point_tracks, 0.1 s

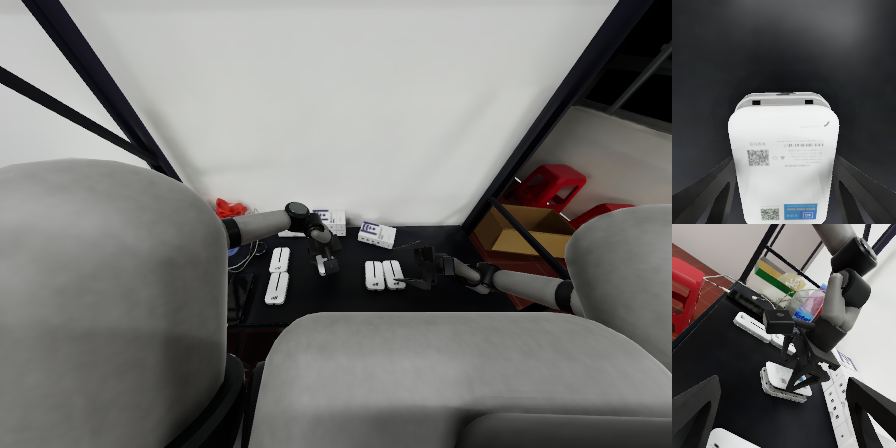R 170 112 522, -100 0 0, 0 -99 16, 79. L -37 128 672, 0 70 72, -96 20 -19, 62. Base. Camera 608, 0 -70 -72
0: (440.5, 264.2, 0.522)
1: (398.2, 282.8, 0.514)
2: (396.4, 246.2, 0.529)
10: (324.0, 238.4, 0.586)
11: (314.4, 262.7, 0.664)
12: (336.6, 257.2, 0.680)
base: (0.000, 0.000, 0.000)

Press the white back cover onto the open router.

0: (440.5, 264.9, 0.522)
1: (398.3, 283.8, 0.513)
2: (396.3, 246.8, 0.529)
10: (323.8, 238.2, 0.586)
11: (314.8, 262.3, 0.665)
12: (335.7, 257.1, 0.680)
